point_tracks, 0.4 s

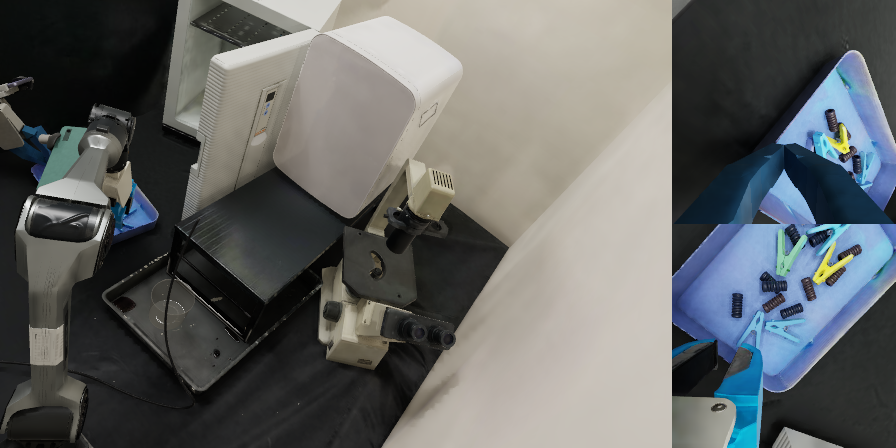R -476 -13 1007, -37 48 79, 12 -82 56, 22. L -675 -151 1071, 26 57 78, 96 -22 -16, 0. Camera 900, 35 -66 -67
0: (119.5, 188.2, 0.911)
1: (116.4, 225.7, 0.995)
2: (123.6, 210.3, 1.018)
10: (6.5, 121.8, 0.978)
11: (52.1, 158.9, 1.070)
12: (44.8, 160.9, 1.073)

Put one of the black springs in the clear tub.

0: (101.3, 190.5, 0.930)
1: (99.3, 226.8, 1.013)
2: (107.4, 212.3, 1.036)
10: (6.2, 122.6, 0.978)
11: (51.3, 159.6, 1.071)
12: (43.8, 161.6, 1.074)
